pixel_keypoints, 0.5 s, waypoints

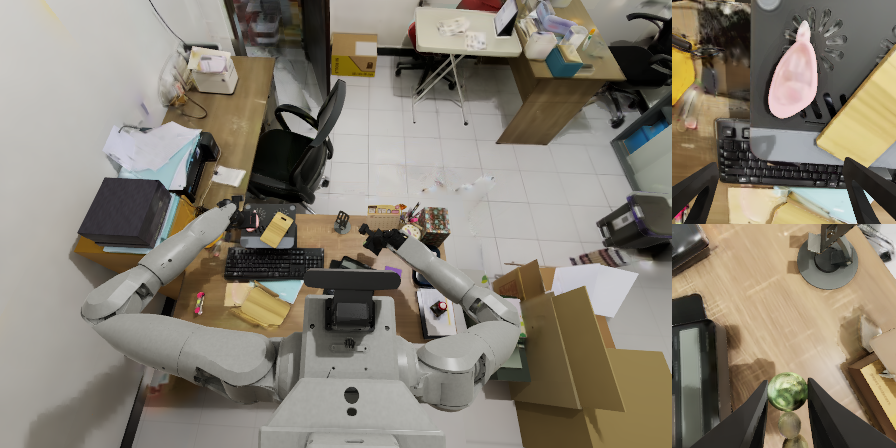R 140 89 1370, -47 13 87, 52 -76 39, 28. L -391 5 1267, -2 25 97, 100 -7 3, 89. Camera 1361, 1 -45 -89

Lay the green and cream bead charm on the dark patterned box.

R591505437570513447572508439 L400491501422502501393504501
